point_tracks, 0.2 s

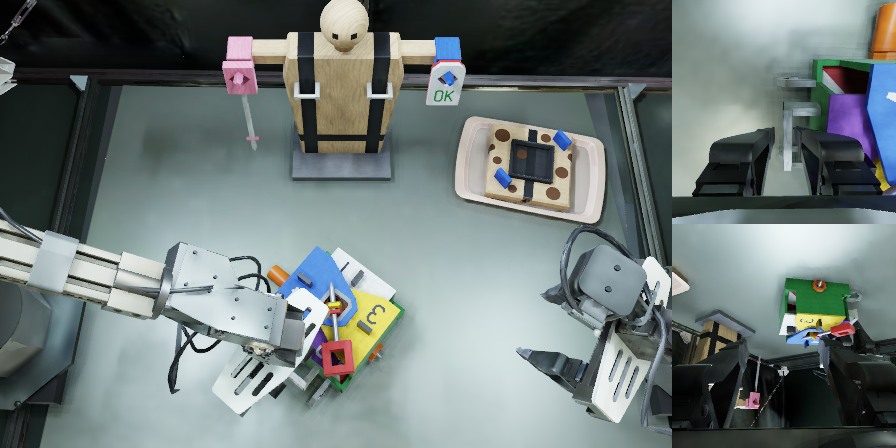R 211 106 615, -56 0 83, -51 79 -35, 60. L -66 185 740, -3 40 92, 63 -70 32, 17. Camera 808, 0 -40 -92
0: (654.3, 344.6, 0.515)
1: (553.2, 293.6, 0.628)
2: (523.1, 358.8, 0.601)
10: (276.6, 352.4, 0.630)
11: (292.7, 359.8, 0.746)
12: (273.0, 383.1, 0.734)

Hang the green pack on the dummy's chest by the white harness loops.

0: (653.0, 346.2, 0.515)
1: (552.5, 294.5, 0.629)
2: (522.2, 360.1, 0.602)
10: (276.6, 352.4, 0.630)
11: (292.0, 360.6, 0.746)
12: (273.7, 382.2, 0.734)
